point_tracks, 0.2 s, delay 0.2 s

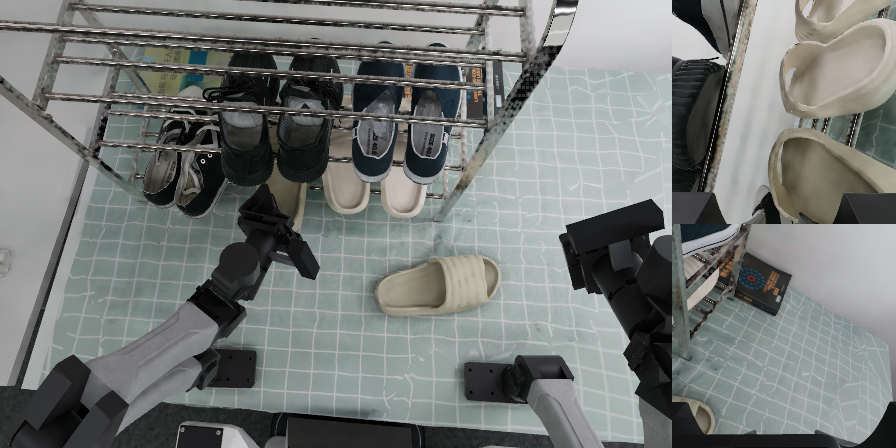R 379 33 653, 6 -60 80, 89 -33 -32, 49. L -131 -56 821, 36 -82 44, 21 53 82, 27. Camera 915, 0 -30 -96
0: (631.2, 307.1, 0.557)
1: (568.5, 253.4, 0.664)
2: (618.6, 238.7, 0.642)
10: (235.7, 248.6, 0.768)
11: (269.5, 201.0, 0.840)
12: (260.8, 186.1, 0.802)

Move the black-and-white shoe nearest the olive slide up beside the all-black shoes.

0: (631.2, 307.0, 0.557)
1: (568.3, 253.4, 0.664)
2: (618.6, 238.6, 0.642)
10: (220.2, 265.2, 0.762)
11: (252.5, 213.5, 0.832)
12: (228.6, 202.5, 0.815)
